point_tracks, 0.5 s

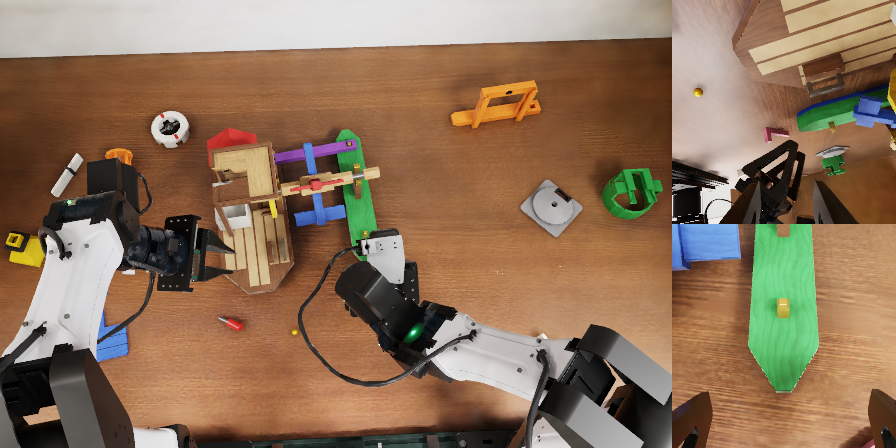R 62 69 890, -10 -38 92, 99 -14 5, 73. L -160 55 812, 63 18 75, 6 -98 18, 26. Camera 914, 0 -37 -93
0: (388.8, 305.7, 0.780)
1: (346.0, 271.4, 0.888)
2: (403.4, 262.9, 0.893)
10: (153.6, 249.7, 0.721)
11: (227.7, 246.0, 0.816)
12: (224.6, 277.4, 0.807)

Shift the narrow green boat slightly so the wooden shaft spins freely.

0: (387.5, 303.4, 0.780)
1: (344.4, 269.4, 0.888)
2: (401.5, 261.1, 0.894)
10: (153.5, 249.6, 0.721)
11: (227.6, 245.6, 0.816)
12: (224.4, 277.5, 0.807)
